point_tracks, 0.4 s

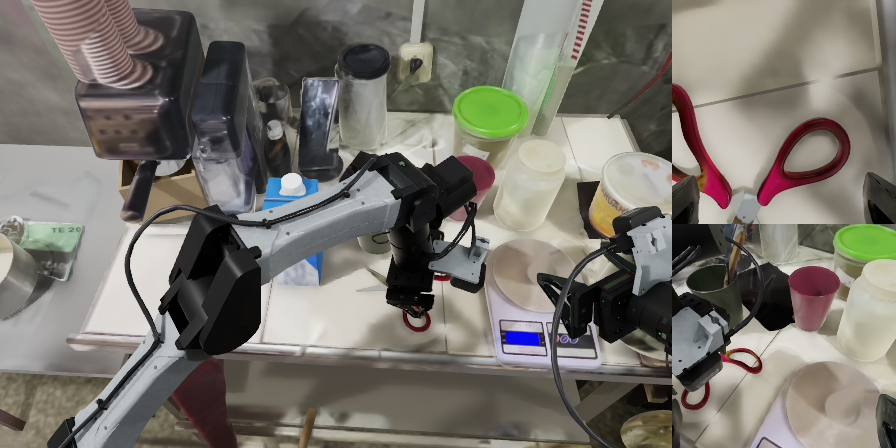R 297 51 577, -38 -37 85, 90 -37 24, 98. L 135 102 749, 26 63 73, -26 77 -58, 82. Camera 721, -4 -61 -79
0: (676.4, 318.9, 0.475)
1: (540.8, 285.4, 0.563)
2: (615.5, 247.6, 0.591)
10: (410.7, 242.7, 0.662)
11: (416.1, 317.2, 0.720)
12: (426.4, 262.1, 0.779)

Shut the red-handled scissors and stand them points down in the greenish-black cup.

0: (676.4, 318.9, 0.475)
1: (540.7, 285.4, 0.563)
2: (615.7, 247.4, 0.591)
10: (410.8, 243.8, 0.665)
11: (416.5, 318.7, 0.721)
12: (427.0, 263.4, 0.782)
